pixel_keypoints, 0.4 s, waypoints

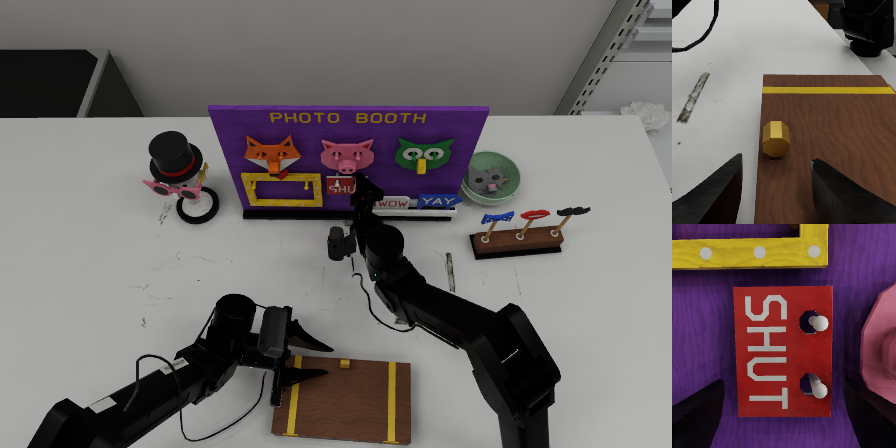R 46 -70 929, -20 -84 50, -1 -51 -86, 73. L -22 241 825, 96 20 20, -7 86 -51, 38. Camera 908, -1 -49 -87

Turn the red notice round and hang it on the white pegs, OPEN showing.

R538524501522455475523440528 L420688500486730498489677502
